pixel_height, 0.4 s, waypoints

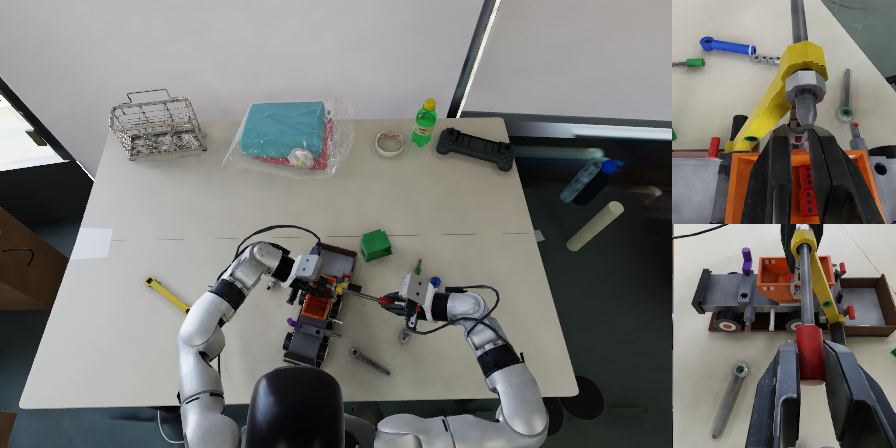R 109 833 275, -82 52 25, 29 0 96, 15. L -7 872 309, 83 49 -27, -30 -2 -95, 11. Camera 995, 1 88 48, 100 -1 0

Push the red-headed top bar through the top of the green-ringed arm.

R382300163500500499485 L330292123500500500489
